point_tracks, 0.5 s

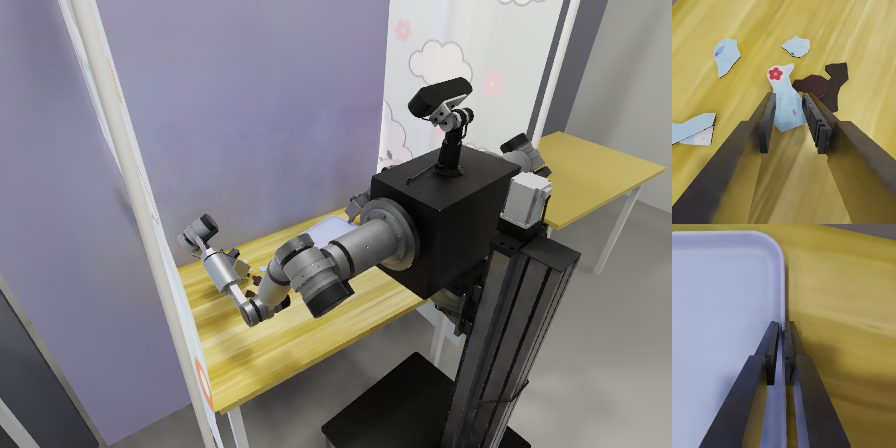R 61 -16 1647, -38 52 76, 67 -42 62, 5. L -309 164 1353, 30 38 88, 87 28 -41, 22. Camera 940, 0 -83 -56
0: (363.8, 203.8, 1.556)
1: (349.0, 221.5, 1.639)
2: (353.0, 218.9, 1.655)
10: (224.2, 262.4, 1.248)
11: (248.4, 274.9, 1.344)
12: (238.8, 270.9, 1.362)

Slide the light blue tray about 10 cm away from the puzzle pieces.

0: (368.4, 200.8, 1.573)
1: (354.0, 218.3, 1.658)
2: (357.1, 216.3, 1.671)
10: (224.3, 262.5, 1.248)
11: (248.1, 274.9, 1.345)
12: (239.3, 271.1, 1.361)
